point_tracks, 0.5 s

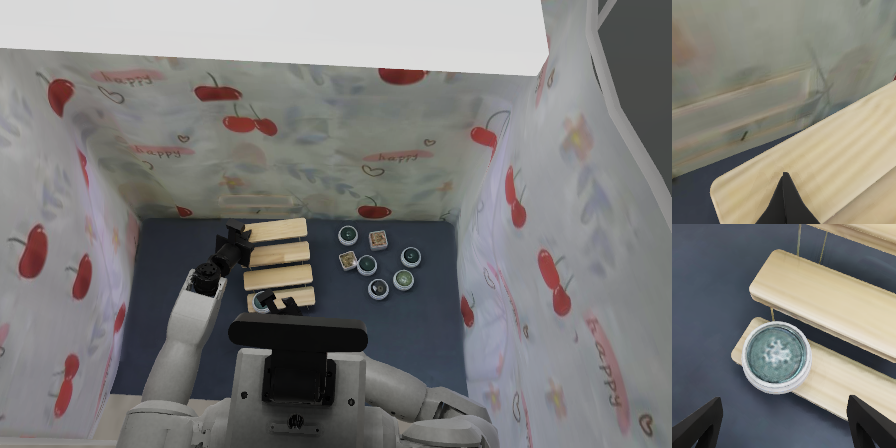R -179 240 1368, -41 -25 88, 83 -51 24, 76. L -245 27 1379, 36 -53 77, 91 38 -17, 0. Camera 1486, 1 -41 -91
0: (285.6, 328.7, 1.262)
1: (257.1, 319.5, 1.356)
2: (286.5, 300.6, 1.379)
10: (226.4, 258.5, 1.287)
11: (252.2, 234.9, 1.377)
12: (245.9, 232.2, 1.380)

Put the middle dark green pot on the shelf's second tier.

0: (302.0, 308.6, 1.279)
1: (269.7, 297.4, 1.364)
2: (299.7, 280.2, 1.392)
10: (227.0, 259.4, 1.288)
11: (252.1, 236.2, 1.381)
12: (245.8, 233.6, 1.384)
